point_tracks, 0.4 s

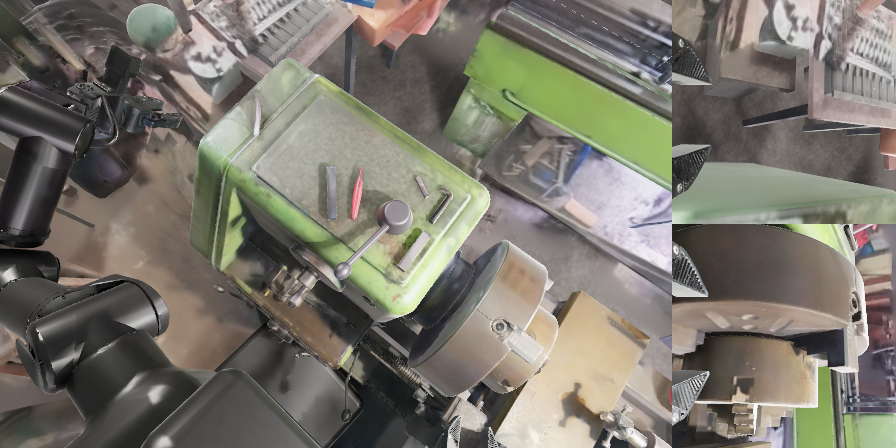R 283 419 762, 30 -72 62, 92 39 1, 60. L -411 -277 903, 24 -28 93, 83 56 -5, 50. Camera 794, 0 -30 -96
0: (467.1, 492.9, 0.687)
1: (454.0, 417.6, 0.761)
2: (489.3, 432.4, 0.762)
10: (132.9, 111.7, 0.792)
11: (181.1, 119.8, 0.902)
12: (158.3, 104.4, 0.905)

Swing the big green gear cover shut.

done
